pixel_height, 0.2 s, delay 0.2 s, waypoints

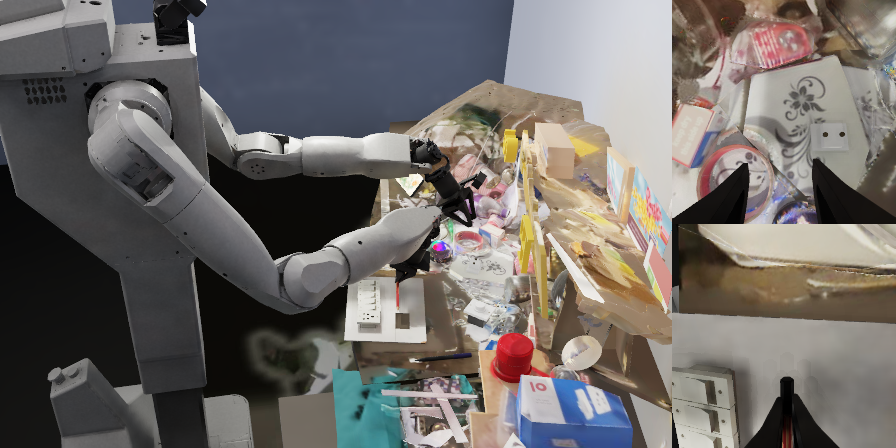R 161 1267 1605, -27 94 18, 96 29 -6, 6. L 355 1178 1744, 59 76 -27, -42 0 -91, 39. Base. Camera 1307, 0 56 83, 100 0 0

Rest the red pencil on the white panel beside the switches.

R393278037500500503494 L470219128499500501501 B500500500
